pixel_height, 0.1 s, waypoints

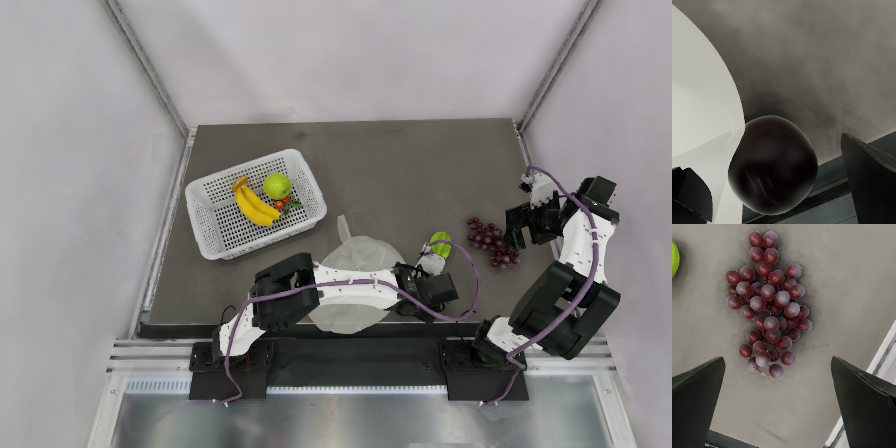R 437 831 437, -24 79 56, 92 1 39, 86. L 161 938 293, 25 87 43, 87 0 -50, 86. Camera 963, -3 87 49, 100 3 0

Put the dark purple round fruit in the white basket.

R521231132500500500501 L405303013501499504460
